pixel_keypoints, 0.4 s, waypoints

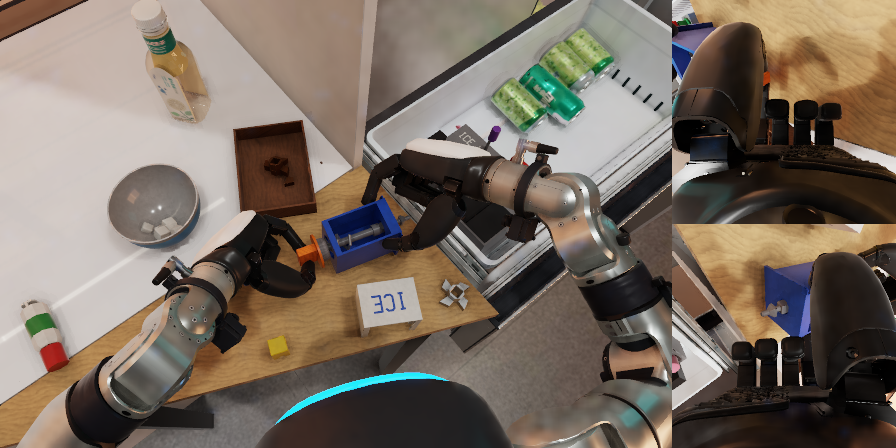R 60 -9 610, -86 47 18, -38 -84 38, 53, tips -66 65 189, -70 137 195, -56 85 122, -74 95 117, -93 101 109. L -39 48 627, 79 6 61, 34 79 -51, 12, tips -24 -81 192, -25 -114 197, -29 -83 134, -49 -88 131, -70 -93 128. Camera 630, 0 -41 -91

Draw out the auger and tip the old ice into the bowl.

R628424500554518505536464495t500499500i500499500m500500500 L397549504480560508476543498t500501500i500500500
